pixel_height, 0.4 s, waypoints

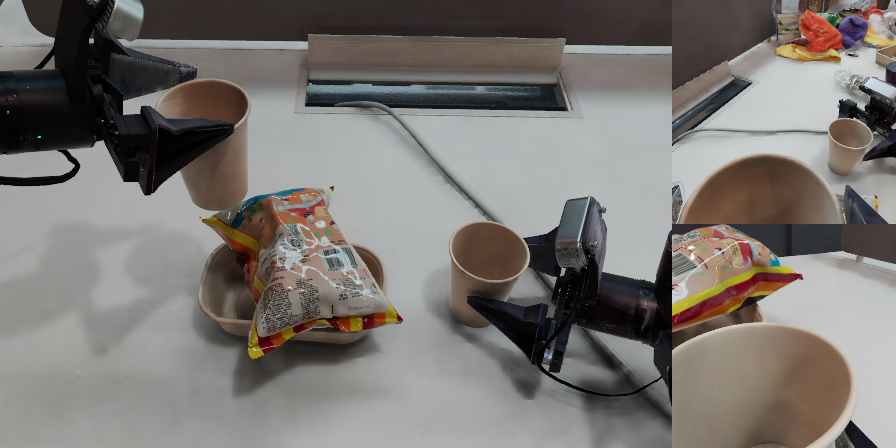R 154 540 431, -92 9 39, 39 2 92, 76. L -109 337 445, 85 26 45, 47 -2 -88, 78. Camera 599, 0 73 68, 100 0 0

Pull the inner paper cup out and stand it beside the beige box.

R495276059500501500512 L087151213500485500498
